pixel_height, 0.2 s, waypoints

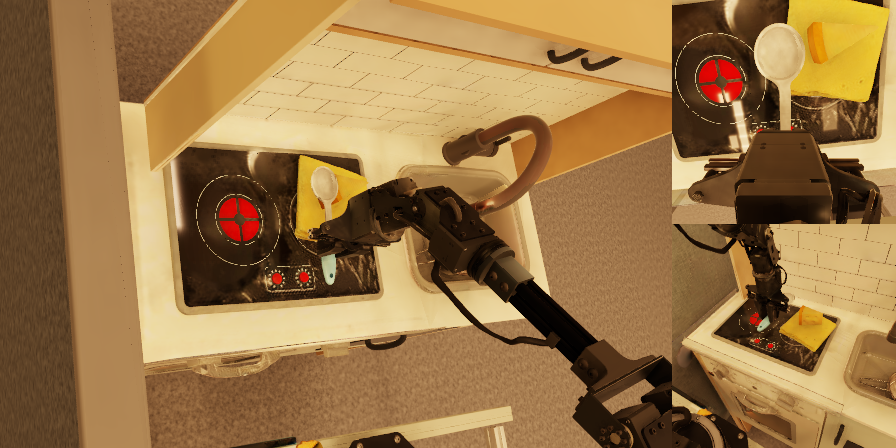R 422 618 217, 1 100 0, 100 -1 7, 18. Camera 700, 54 78 31, 82 -57 0

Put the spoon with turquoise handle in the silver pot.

R363260085500490501482
